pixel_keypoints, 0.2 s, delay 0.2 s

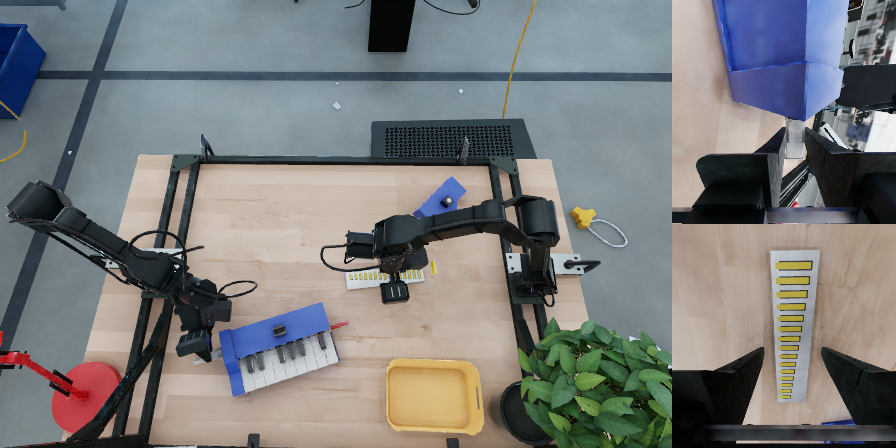R 127 125 1025, 2 43 90, 11 90 -42, 66. L -293 299 928, 24 93 26, 18 23 -96, 20. Camera 1013, -2 -42 -91

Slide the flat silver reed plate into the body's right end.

R554551507547554504551597508 L355626500372700507374690493
